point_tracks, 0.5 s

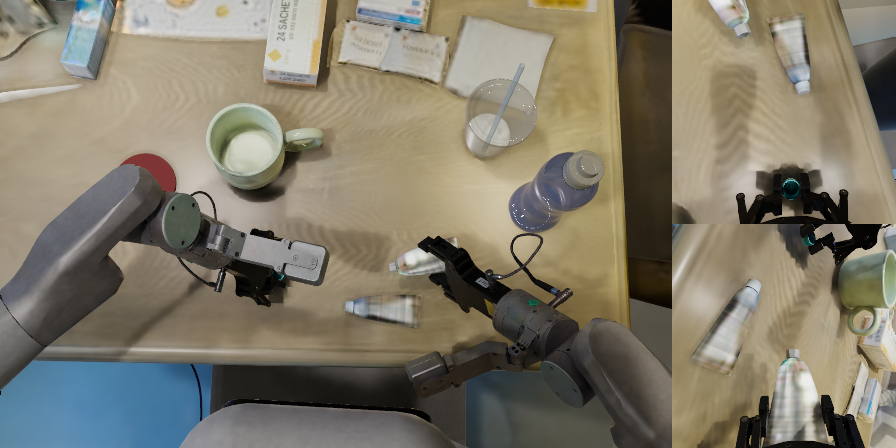R 128 50 1045, -54 -36 76, -31 -75 -58, 50. L -78 66 1082, 46 28 84, -23 95 -20, 17. Camera 1109, 0 -20 -98
0: (501.1, 304.6, 0.954)
1: (442.9, 283.0, 1.065)
2: (429.7, 243.0, 1.025)
10: (225.5, 250.5, 0.980)
11: (273.8, 287.3, 1.078)
12: (280.7, 260.3, 1.085)

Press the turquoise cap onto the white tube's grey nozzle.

0: (447.4, 300.0, 0.954)
1: (391.2, 263.4, 1.053)
2: (376.6, 256.5, 1.033)
10: (235.1, 251.8, 1.001)
11: (279.7, 294.8, 1.096)
12: (290.8, 257.7, 1.106)
